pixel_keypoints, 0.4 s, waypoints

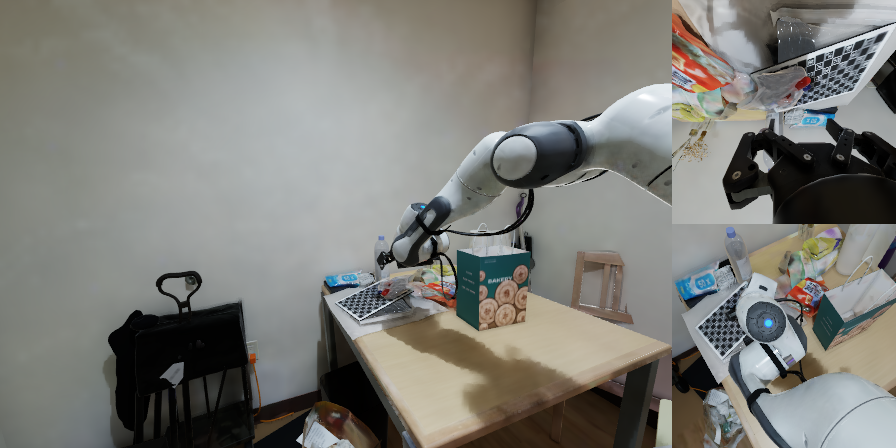R 235 183 992, -12 69 72, -97 8 -24, 88. Camera 520, -4 -99 -15

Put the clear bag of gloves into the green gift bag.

R566573575563579589544588582
